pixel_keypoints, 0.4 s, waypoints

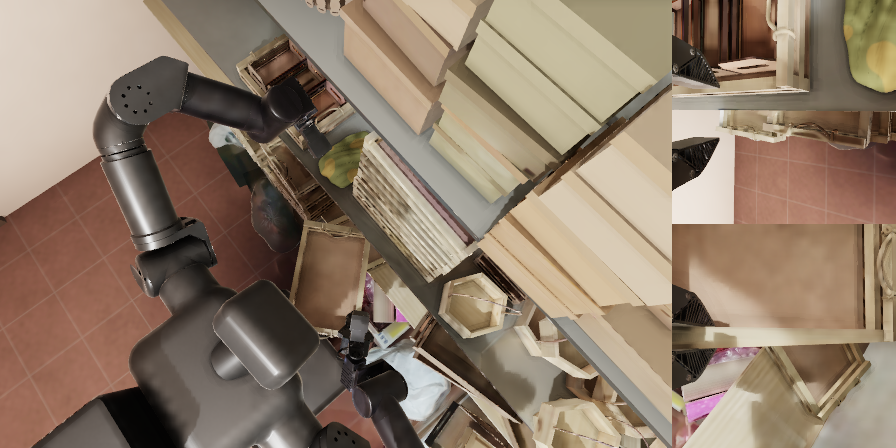R 66 289 1249, 9 -33 94, 99 15 -4, 16. L -152 -283 1119, -28 -7 96, -77 61 -18, 46. Camera 1531, 0 -28 -96

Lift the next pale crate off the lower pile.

R525664476517631478524630480 L453338500436361499456339501
